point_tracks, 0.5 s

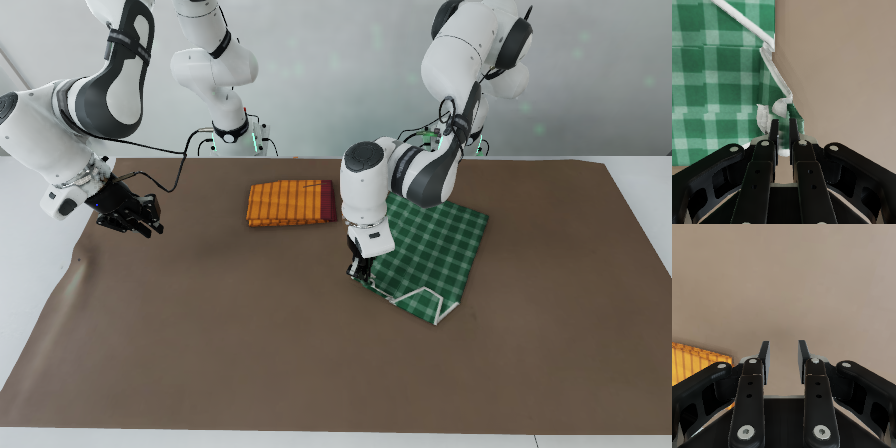R -407 13 845, 30 54 79, -94 30 15, 28. L 68 120 897, 6 69 72, -48 65 -59, 12. Camera 879, 1 -59 -81
0: (111.4, 197.6, 0.751)
1: (162.0, 226.6, 0.841)
2: (143.2, 233.0, 0.849)
10: (364.6, 241.1, 0.811)
11: (361.7, 279.8, 0.888)
12: (367.6, 270.0, 0.906)

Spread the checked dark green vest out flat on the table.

0: (111.4, 197.6, 0.751)
1: (162.0, 226.7, 0.841)
2: (143.1, 233.1, 0.849)
10: (364.1, 246.1, 0.839)
11: (363.9, 280.3, 0.922)
12: (367.5, 274.0, 0.933)
